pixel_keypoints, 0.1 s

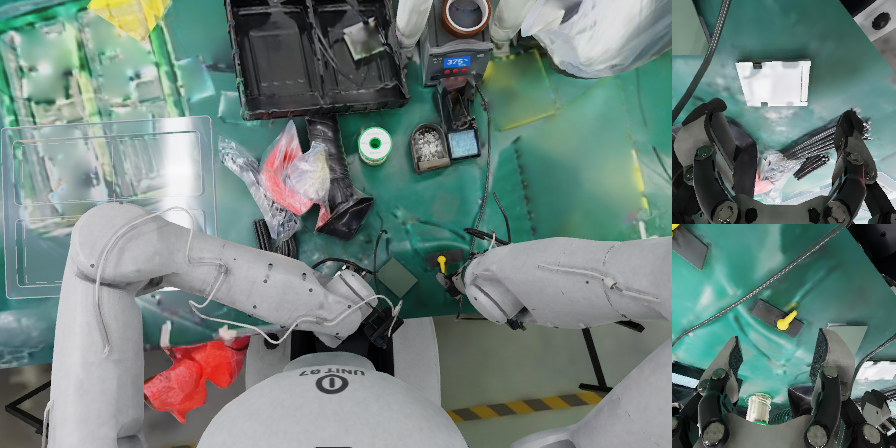R 249 94 889, 2 3 100, -71 70 -1, 68. L 9 132 916, 2 3 100, -70 72 -1, 90. Camera 977, -2 -3 -100

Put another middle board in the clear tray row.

R641576499640545499607594499 L507603506488623506527563505
